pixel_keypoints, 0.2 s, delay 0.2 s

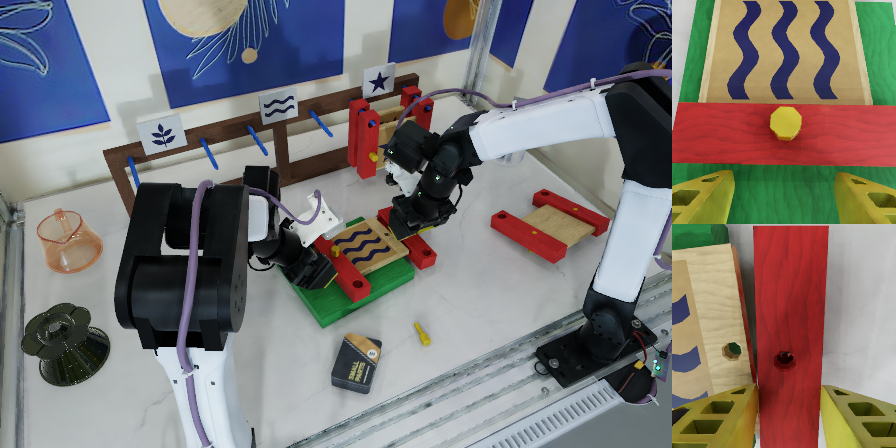R 140 16 902, -19 56 80, 88 -27 40, 33. L -29 69 840, 53 31 79, 55 59 -60, 54. Camera 693, 0 -71 -70

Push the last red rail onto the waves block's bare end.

R595456501569515508577511493 L444525510498577502477534508
